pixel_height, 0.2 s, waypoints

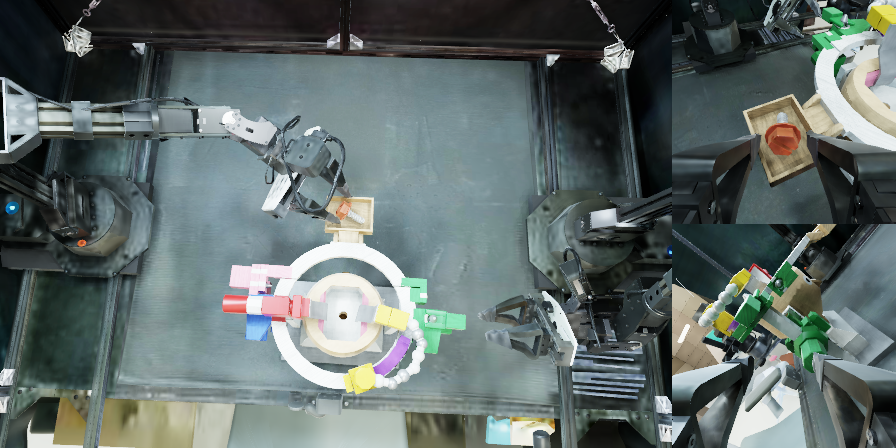R 241 840 68, -100 1 7, 5 78 62, 45. L 3 795 253, 73 54 -41, -46 -4 -89, 38. Camera 1008, 0 96 27, 100 0 0

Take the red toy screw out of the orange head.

R488325168500500500500 L340206215500499499501
